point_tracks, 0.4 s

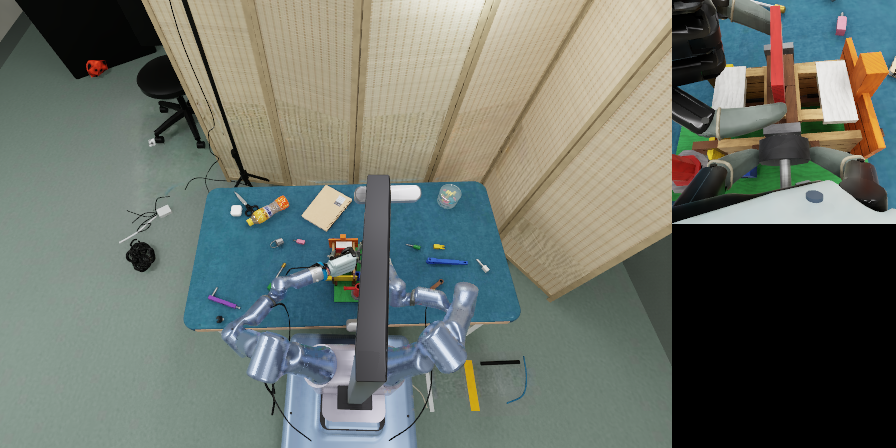R 94 131 1422, -66 40 64, 6 -82 57, 39, tips -6 67 134, -5 128 142, -12 86 85, -30 86 81, -49 91 78. L 31 112 1383, 2 -51 86, 100 1 -1, 65, tips -8 55 136, -8 140 145, 5 86 85, 23 87 81, 41 93 78. Camera 1403, -1 -49 -87
0: (380.7, 245.6, 1.345)
1: (358.8, 262.5, 1.405)
2: (359.1, 249.8, 1.438)
3: (-0.006, 0.067, 0.134)
4: (-0.005, 0.128, 0.142)
5: (-0.012, 0.086, 0.085)
6: (-0.030, 0.086, 0.081)
7: (-0.049, 0.091, 0.078)
10: (343.9, 271.0, 1.280)
11: (354.6, 252.4, 1.383)
12: (333.1, 252.0, 1.384)
13: (-0.008, 0.055, 0.136)
14: (-0.008, 0.140, 0.145)
15: (0.005, 0.086, 0.085)
16: (0.023, 0.087, 0.081)
17: (0.041, 0.093, 0.078)

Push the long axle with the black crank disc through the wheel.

0: (379.1, 245.7, 1.344)
1: (357.1, 258.4, 1.413)
2: (357.2, 254.1, 1.425)
3: (-0.006, 0.066, 0.134)
4: (-0.004, 0.128, 0.142)
10: (344.2, 271.5, 1.280)
11: (350.0, 252.7, 1.383)
12: (338.2, 252.5, 1.383)
14: (-0.008, 0.139, 0.145)
